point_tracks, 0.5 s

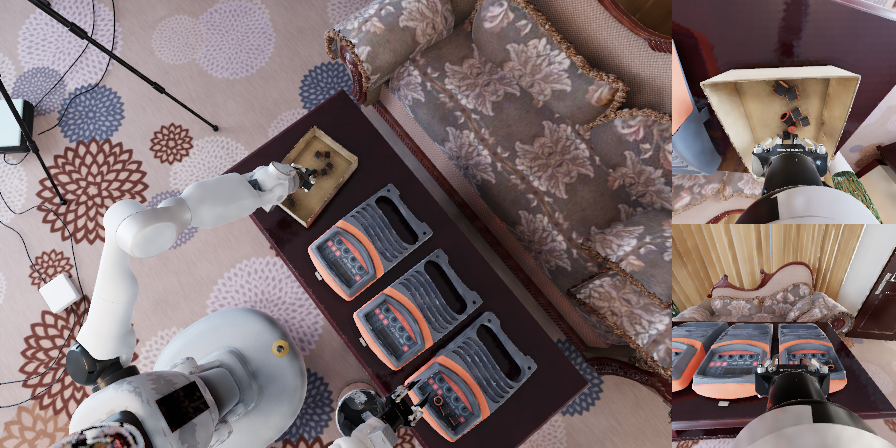R 226 425 1241, 67 -34 66, 57 80 -18, 39. L -71 -155 1488, 33 -19 92, -74 -66 13, 19. Camera 1447, 0 -20 -98
0: (395.7, 415.4, 1.162)
1: (416.1, 378.0, 1.247)
2: (429.9, 397.4, 1.236)
10: (297.6, 178.1, 1.377)
11: (308.7, 170.0, 1.490)
12: (317.9, 178.1, 1.485)

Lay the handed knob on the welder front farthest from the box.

0: (360.5, 379.9, 1.191)
1: (383.3, 341.2, 1.261)
2: (399.7, 358.0, 1.243)
10: (292.1, 185.1, 1.311)
11: (304.6, 178.5, 1.425)
12: (311.8, 183.9, 1.421)
